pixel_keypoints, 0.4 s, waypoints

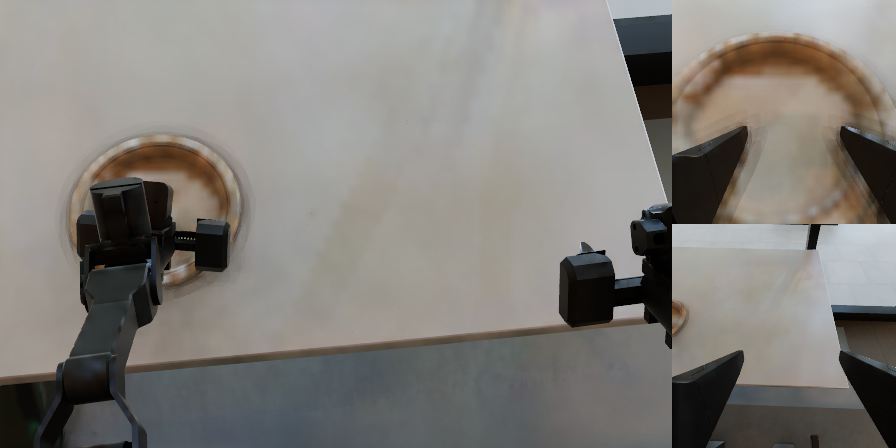R 285 22 803, -10 -40 91, 99 -12 5, 86. L -224 1 1109, 3 -31 95, 100 8 -1, 86. Camera 1021, 0 -43 -90

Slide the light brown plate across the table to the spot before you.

R852626500741544500846524500 L331551501391511501313501501
